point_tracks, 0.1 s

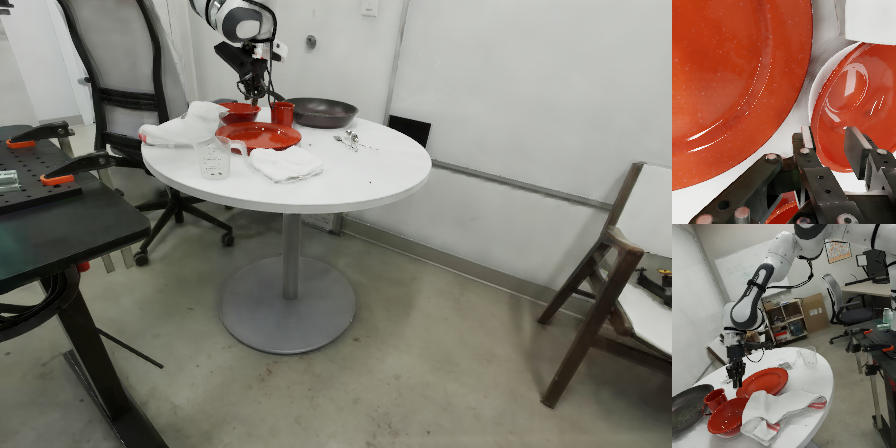R -278 -408 1081, -29 56 78, -68 -69 25, 29. Camera 350, 10 -85 -52
0: (254.5, 65.5, 0.988)
1: (255.7, 104.1, 1.075)
2: (246.6, 95.2, 1.087)

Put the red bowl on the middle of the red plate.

0: (256.1, 67.4, 0.998)
1: (256.7, 105.5, 1.085)
2: (247.5, 96.8, 1.096)
